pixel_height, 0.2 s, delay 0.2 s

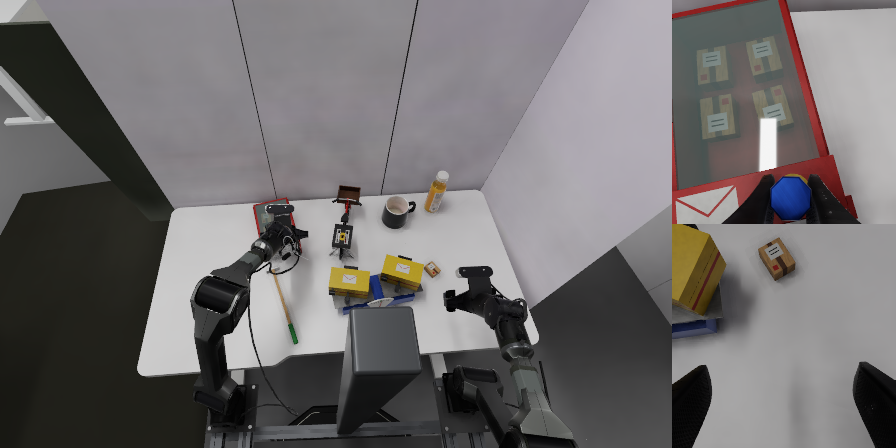R 342 894 355, -5 86 51, 100 1 7, 82. L -160 955 590, -5 84 55, 100 2 5, 17. Camera 1072, 0 84 55, 100 0 0

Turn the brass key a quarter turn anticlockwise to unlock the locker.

R462296178500500500501 L286231130503537497483
